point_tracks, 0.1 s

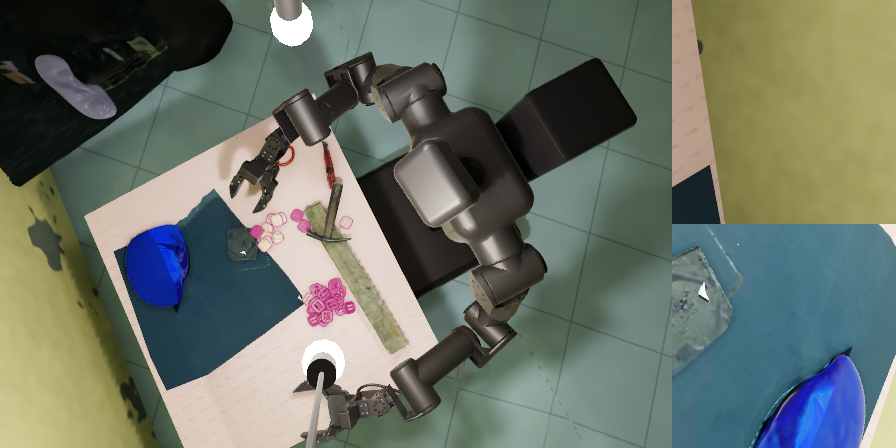R -264 -62 1364, -48 66 58, -82 -57 -2, 69. L -116 495 1259, -96 20 21, -18 -98 12, 108. Camera 1512, 0 -13 -99
0: (259.1, 171.7, 1.294)
1: (255.7, 211.2, 1.365)
2: (229.9, 193.1, 1.363)
10: (335.7, 407.8, 1.234)
11: (287.8, 388.5, 1.267)
12: (296.0, 438.6, 1.251)

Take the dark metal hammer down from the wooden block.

0: (268.2, 176.0, 1.289)
1: (267.6, 213.2, 1.370)
2: (241.2, 197.0, 1.366)
